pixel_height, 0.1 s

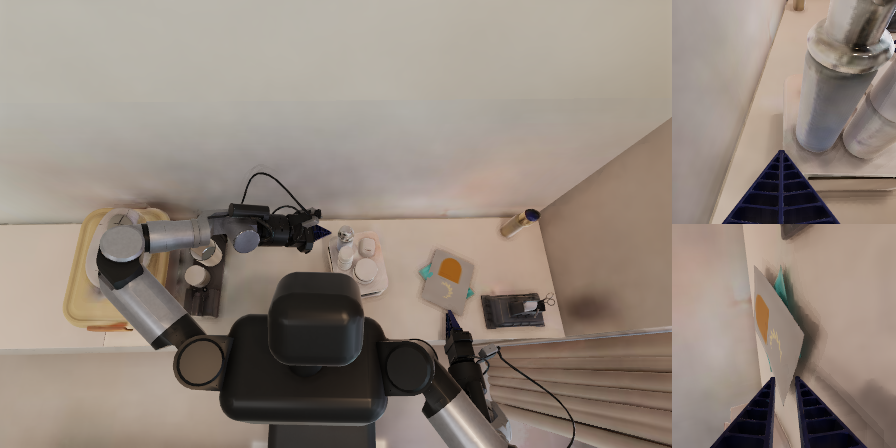R 364 1137 133, 5 35 93, -2 94 -35, 20. L -7 1027 357, 83 53 17, 20 0 -98, 0. Camera 1171, 1 94 35, 100 -1 0

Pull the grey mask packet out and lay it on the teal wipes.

R450318035500500500501 L329233144
